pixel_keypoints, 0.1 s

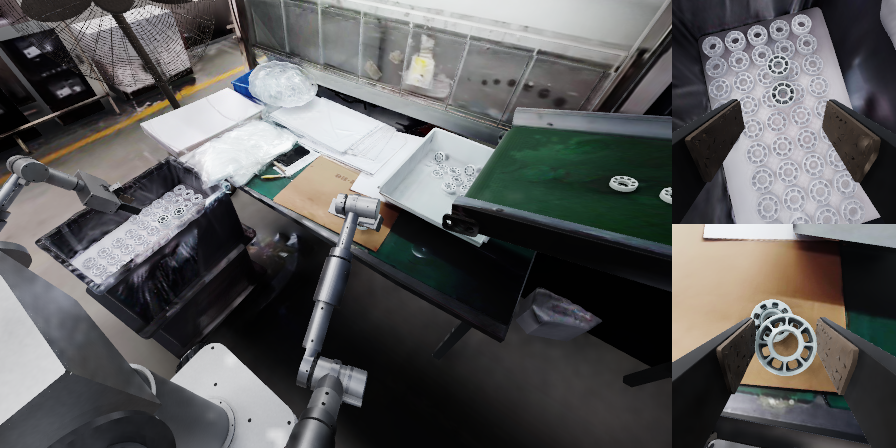R 93 -10 981, 27 13 95, 89 34 -30, 46. L -713 -65 1022, 36 29 89, 68 56 -47, 63. Camera 814, 0 -64 -77

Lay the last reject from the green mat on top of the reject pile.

R519480522520486517534493522 L261451498304482496294461501
